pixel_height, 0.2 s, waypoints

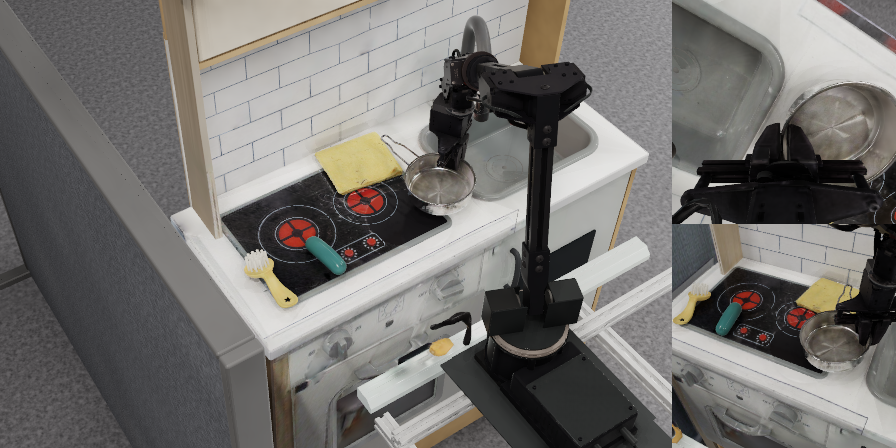R 162 985 1039, 0 100 -1, -47 -1 -88, 5. Camera 1108, 0 73 68, 100 0 0

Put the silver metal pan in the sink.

R486163113500529500495
